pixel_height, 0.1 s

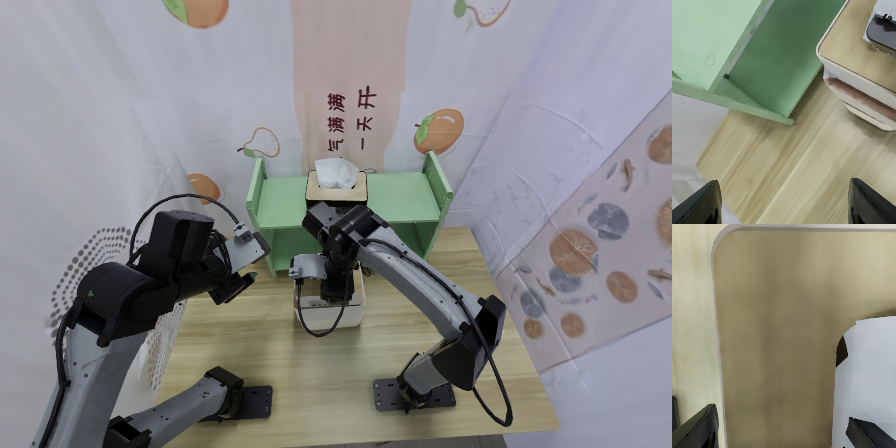R -19 597 310, -22 97 3, -5 -4 100, 60. L -192 477 303, 23 73 64, 60 42 -68, 61. Camera 834, -1 76 65, 100 1 0

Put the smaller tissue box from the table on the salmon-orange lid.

R333286252504501504501 L243263357500500500501
